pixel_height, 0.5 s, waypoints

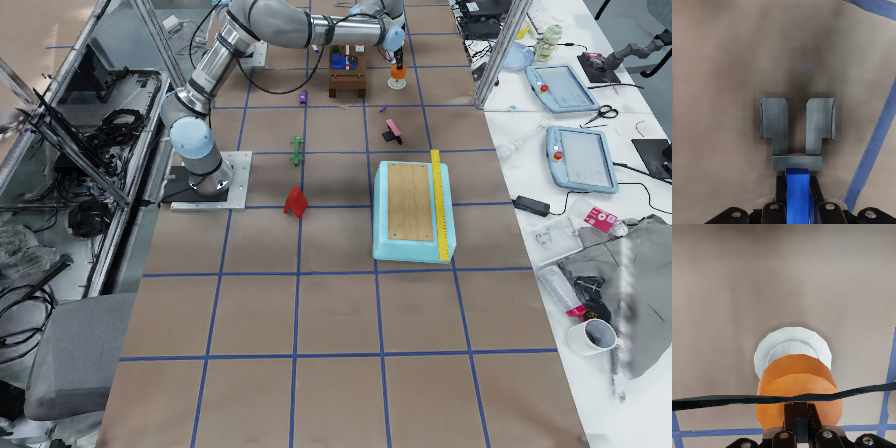R 249 910 1255, 26 97 1, -2 0 100, 11. L 235 982 1562, -1 100 0, -36 0 93, 17. Camera 997, -1 87 49, 100 1 0

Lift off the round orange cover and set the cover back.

R400065088500501500489 L388037015500500500518
